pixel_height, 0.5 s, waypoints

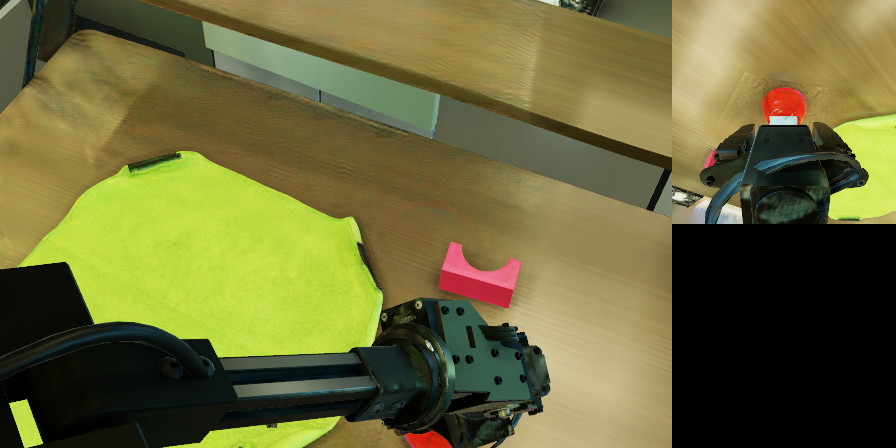R 73 594 277, -11 94 33, -95 1 -32, 55. Camera 640, 0 81 58, 100 0 0

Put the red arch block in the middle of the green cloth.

R449372095500486497501
